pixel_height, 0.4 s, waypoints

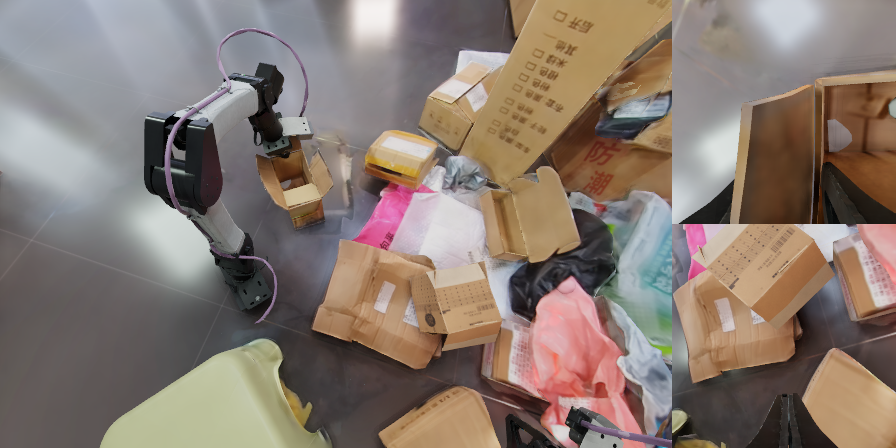R 253 518 -70, 4 79 61, 79 35 -50, 0. L -145 684 552, 15 97 17, 28 12 -95, 32. Camera 810, 0 90 43, 100 0 0

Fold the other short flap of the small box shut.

R515425292500500500500 L282146148507498501479
